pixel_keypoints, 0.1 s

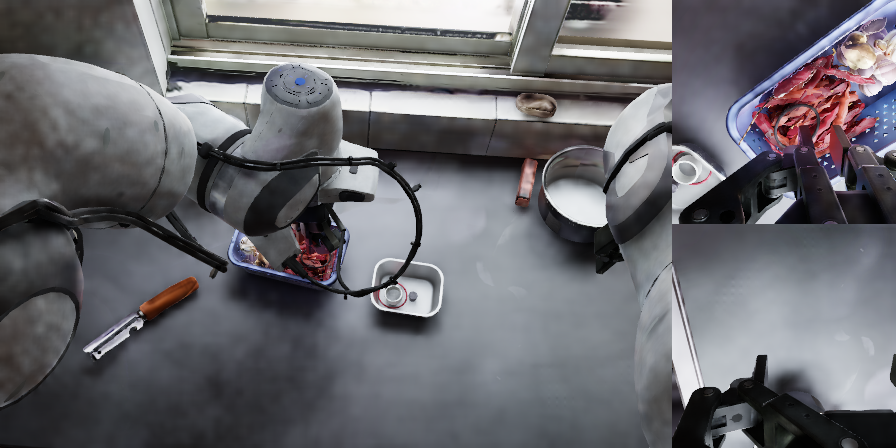R 352 61 842, -14 46 87, -98 -21 -4, 88. L -39 23 1016, 0 48 88, -63 -68 37, 19. Camera 966, 0 -49 -87

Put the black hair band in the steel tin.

R854507500843592500752562500 L470463507465515505480540507
